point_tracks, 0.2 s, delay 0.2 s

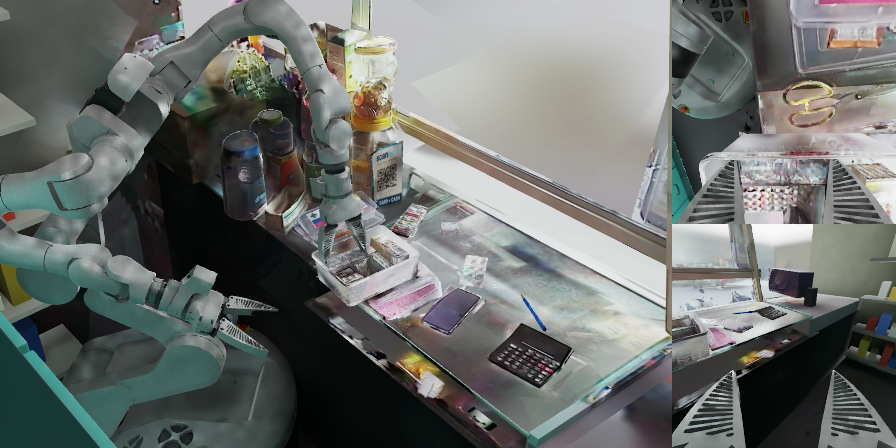R -147 234 1672, 92 36 14, -9 56 -83, 119. L 20 83 1951, 10 90 44, 82 -32 48, 111. Camera 1236, 0 -83 -56
0: (215.9, 312.8, 1.655)
1: (273.2, 310.9, 1.729)
2: (262.7, 353.9, 1.615)
10: (339.4, 214.2, 1.898)
11: (364.7, 248.2, 1.982)
12: (322.6, 265.8, 1.920)

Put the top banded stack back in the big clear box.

10: (339.6, 222.4, 1.913)
11: (363.1, 256.4, 1.993)
12: (324.9, 272.6, 1.938)
